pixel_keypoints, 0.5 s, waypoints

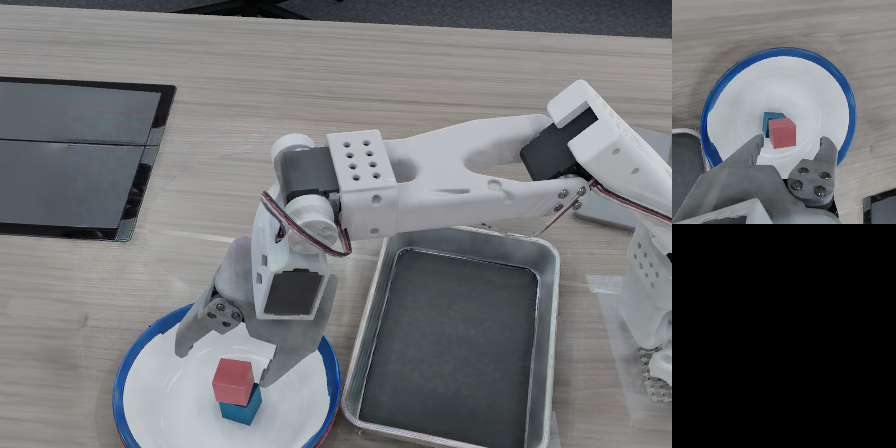R -63 88 522, -24 71 66, -95 -31 -2, 45. Camera 490, 0 -71 -71

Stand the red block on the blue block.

R508377488486629486386555483
